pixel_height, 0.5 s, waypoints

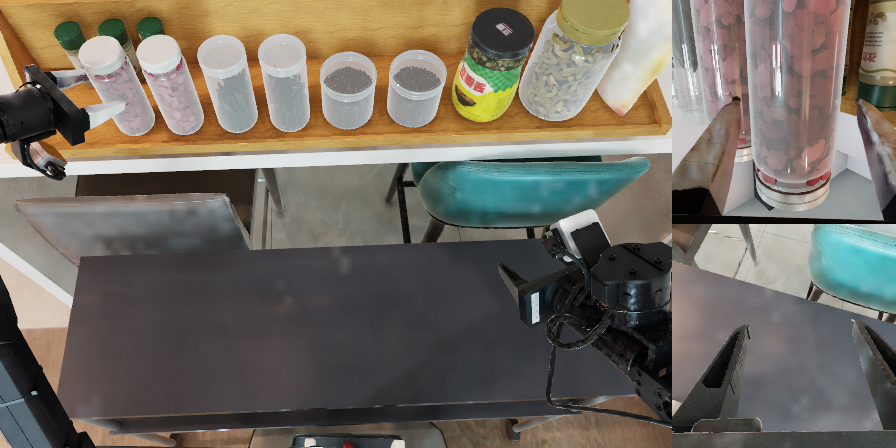R 234 641 268, -30 58 75, 93 1 37, 69. L -323 606 509, 67 38 64, -69 0 72, 68. Camera 776, -1 89 45, 100 1 0

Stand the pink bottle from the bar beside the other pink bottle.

R530261135500500500501 L064109196501500500501
